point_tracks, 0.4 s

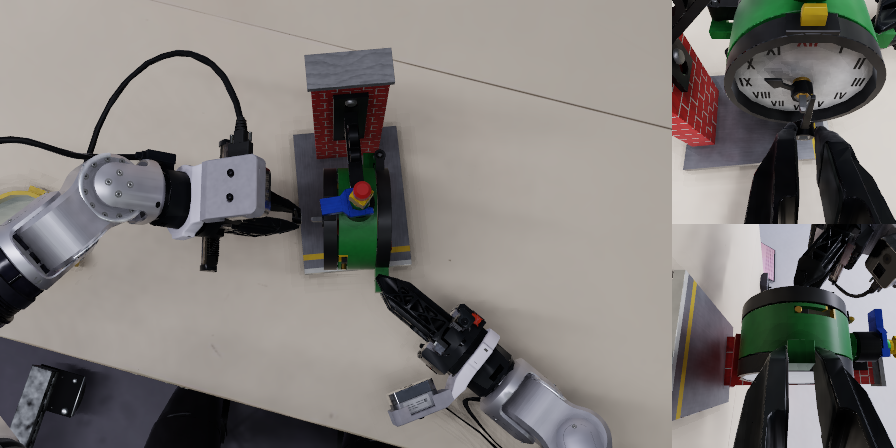R 47 58 757, -77 -63 11, 2 -19 -98, 14. L -45 -7 759, 82 12 56, -1 98 -20, 10. Camera 848, 0 -20 -98
0: (487.9, 369.8, 0.744)
1: (385.0, 287.8, 0.773)
2: (387.9, 283.7, 0.740)
10: (167.4, 198.6, 0.691)
11: (287.0, 232.7, 0.756)
12: (287.7, 200.9, 0.762)

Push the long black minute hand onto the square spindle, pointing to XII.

0: (487.8, 369.8, 0.744)
1: (385.5, 287.0, 0.766)
2: (387.2, 284.6, 0.747)
10: (177.9, 198.9, 0.693)
11: (295.8, 227.9, 0.759)
12: (296.2, 207.0, 0.763)
